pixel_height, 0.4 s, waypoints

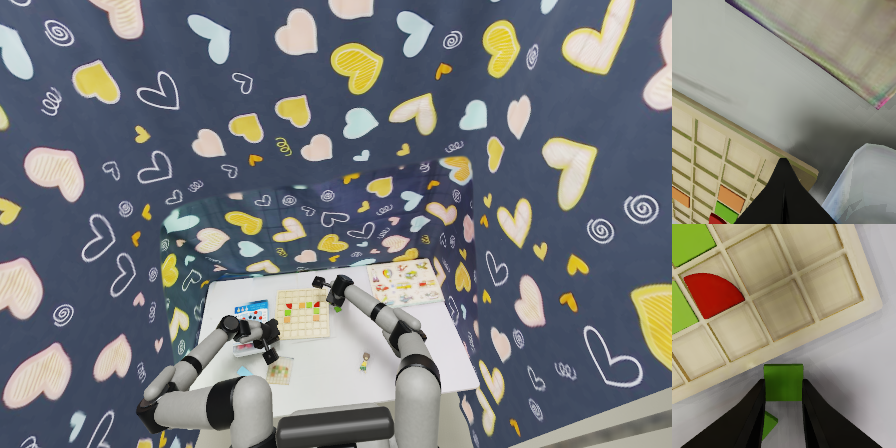R -24 1150 621, -22 97 10, 38 -1 92, 23. L -238 1146 468, 35 92 17, -85 39 -35, 0. Camera 1164, -1 74 68, 100 1 0

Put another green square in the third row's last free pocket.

R335298039499500500496 L277339015499500501501
